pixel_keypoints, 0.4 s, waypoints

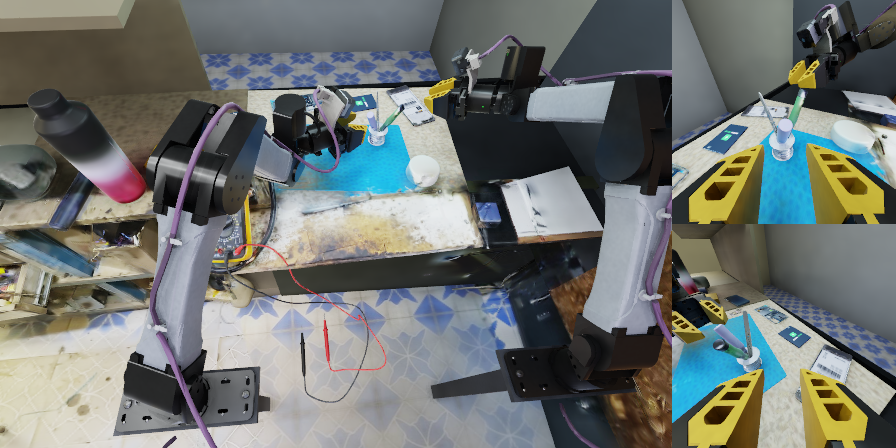R 224 -300 730, -85 -25 46, 47 -74 48, 31. L 48 -229 708, 83 -40 38, 54 74 -39, 38. Camera 584, 3 -51 -86

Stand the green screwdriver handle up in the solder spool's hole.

R650315502591320498598300502 L456336368516319367497288367
